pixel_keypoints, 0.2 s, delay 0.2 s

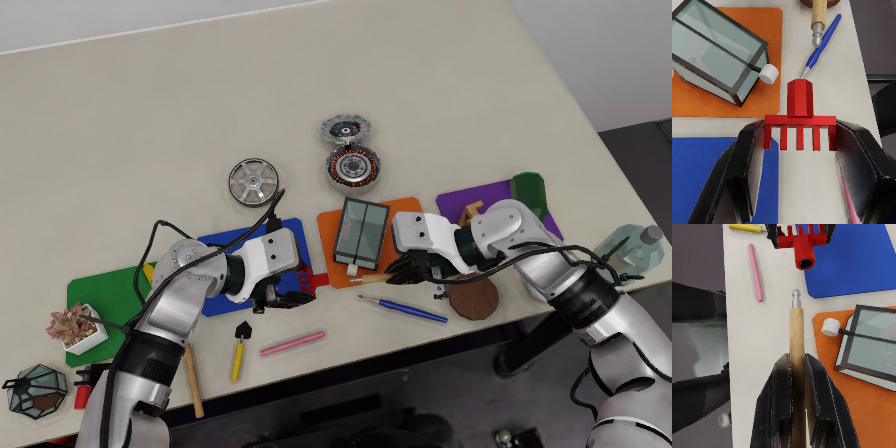R 78 70 657, -76 38 52, -10 -87 49, 9. L -43 80 662, 75 16 64, 22 85 -48, 42. Camera 712, 0 -48 -88

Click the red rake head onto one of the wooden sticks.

R638528501559582506557563499 L402556505479595511478575482
